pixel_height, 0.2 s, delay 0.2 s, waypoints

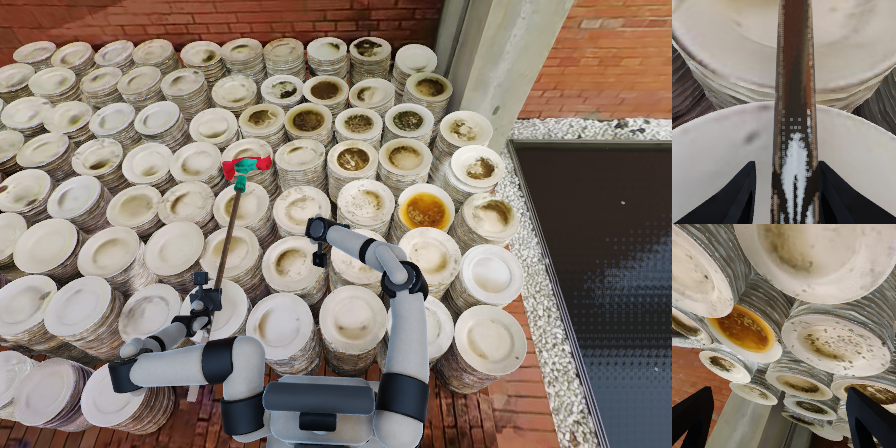R 6 1046 624, 49 80 34, -84 34 42, 71. L -438 1252 517, 8 67 74, 99 -10 -2, 32. Camera 1766, -1 84 54, 100 1 0

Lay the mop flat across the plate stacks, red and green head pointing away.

R341235721500500500501 L216291512501501499499
